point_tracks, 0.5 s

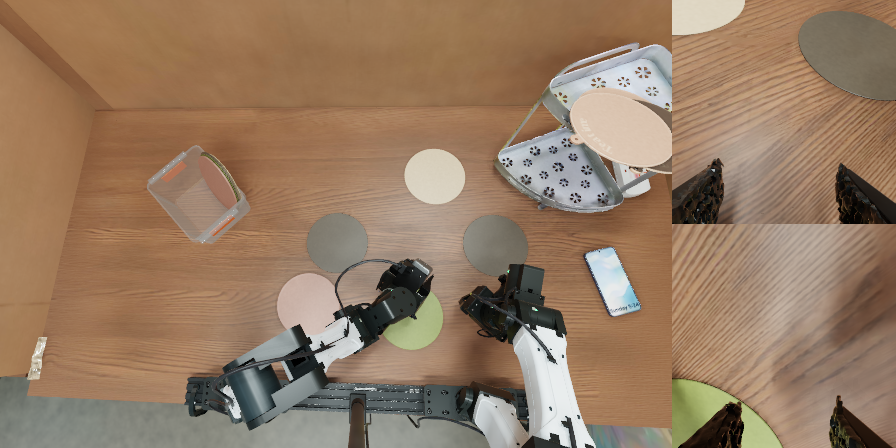R 314 195 854, -12 11 99, 73 69 1, 42. L 197 115 879, 65 -46 61, 74 56 -37, 54. Camera 945, -6 -27 -96
0: (501.6, 315.7, 0.736)
1: (462.7, 299.6, 0.854)
2: (482.2, 318.0, 0.855)
10: (391.1, 302.6, 0.806)
11: (432.6, 282.4, 0.865)
12: (406.7, 263.4, 0.892)

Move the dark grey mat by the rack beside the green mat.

0: (530.4, 289.0, 0.742)
1: (487.6, 277.1, 0.860)
2: (507.5, 293.7, 0.861)
10: (421.2, 281.3, 0.809)
11: (459.4, 262.6, 0.871)
12: (432.8, 245.3, 0.899)
